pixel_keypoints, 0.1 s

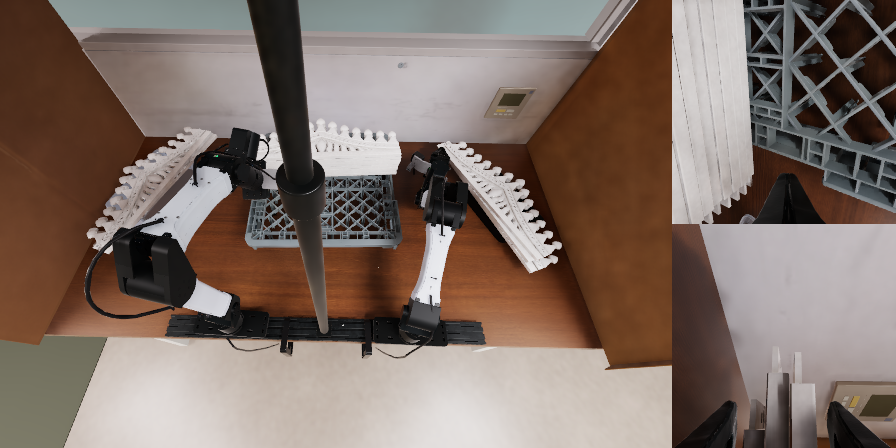R 399 -269 1083, 37 -79 50, 2 -53 -85, 44. L -209 -118 832, 9 -1 100, 4 100 1, 0. Camera 863, 0 -50 -86

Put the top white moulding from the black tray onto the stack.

R598427495601401490606386499 L414431500430446500430436500
